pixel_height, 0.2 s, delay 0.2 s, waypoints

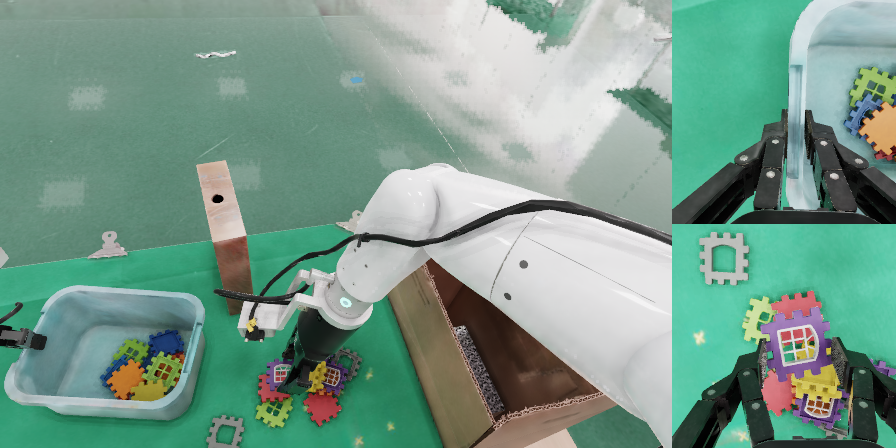R -16 663 232, -29 96 -4, 6 6 100, 53. L -408 637 255, 7 95 31, 100 -7 -3, 13. Camera 745, 8 77 64, 100 -10 0

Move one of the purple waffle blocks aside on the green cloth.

R286358092500500499488 L033343108499500500490
